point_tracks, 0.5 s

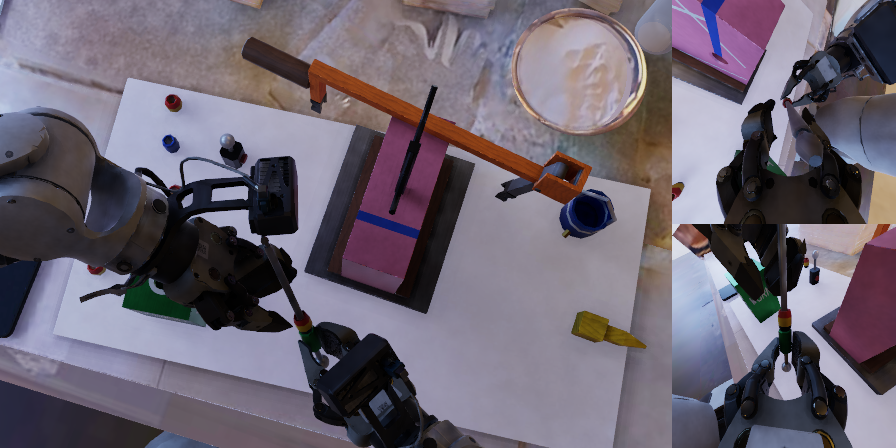R -24 118 783, -68 -60 43, 73 -61 31, 17. L -56 76 733, 70 43 57, 7 76 -65, 33. Camera 864, 0 -20 -98
0: (397.1, 426.1, 0.732)
1: (298.4, 353.2, 0.778)
2: (325.5, 329.4, 0.789)
10: (172.1, 252.3, 0.664)
11: (276.9, 328.6, 0.716)
12: (275.9, 282.2, 0.750)

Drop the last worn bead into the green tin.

0: (397.0, 426.1, 0.731)
1: (304.6, 347.8, 0.780)
2: (319.4, 334.8, 0.786)
10: (200.2, 268.7, 0.683)
11: (300.6, 326.7, 0.745)
12: (299.8, 309.4, 0.758)
